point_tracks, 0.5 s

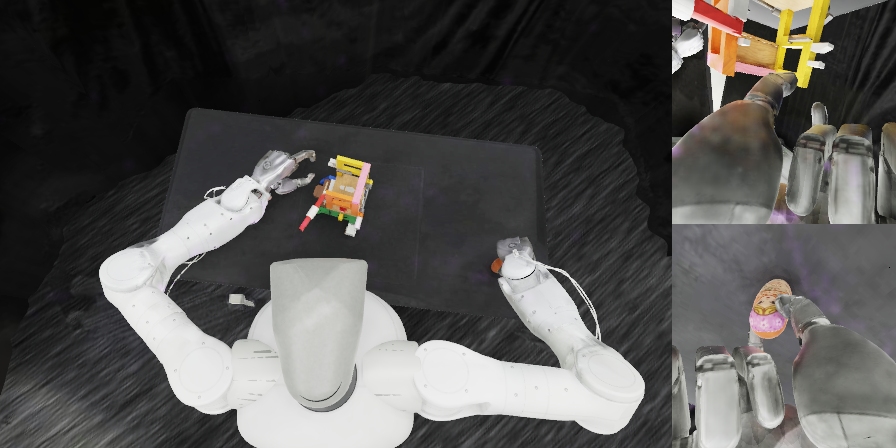R 499 114 1231, 33 38 87, -23 92 -31, 28, tips -44 -78 198, -44 -116 199, -24 -78 98, -3 -82 92, 18 -87 80. L -69 -156 1156, 74 -12 66, 3 -98 -22, 31, tips -46 73 197, -45 112 197, -25 75 101, -5 78 96, 15 80 86. Camera 1288, -1 -30 -96
0: (506.3, 249.6, 1.127)
1: (506.3, 255.1, 1.238)
2: (504.5, 270.5, 1.223)
3: (-0.044, -0.078, 0.198)
4: (-0.044, -0.116, 0.199)
5: (-0.024, -0.078, 0.098)
6: (-0.003, -0.082, 0.092)
7: (0.018, -0.087, 0.080)
10: (274.8, 169.2, 1.077)
11: (311.3, 158.3, 1.151)
12: (310.9, 176.9, 1.162)
13: (-0.046, 0.073, 0.197)
14: (-0.045, 0.112, 0.197)
15: (-0.025, 0.075, 0.101)
16: (-0.005, 0.078, 0.096)
17: (0.015, 0.080, 0.086)

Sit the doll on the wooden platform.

0: (509.2, 247.9, 1.107)
1: (508.5, 258.1, 1.214)
2: (507.7, 264.7, 1.208)
10: (274.8, 169.2, 1.077)
11: (311.2, 158.0, 1.150)
12: (310.8, 177.3, 1.162)
13: (-0.045, 0.074, 0.197)
17: (0.015, 0.081, 0.086)
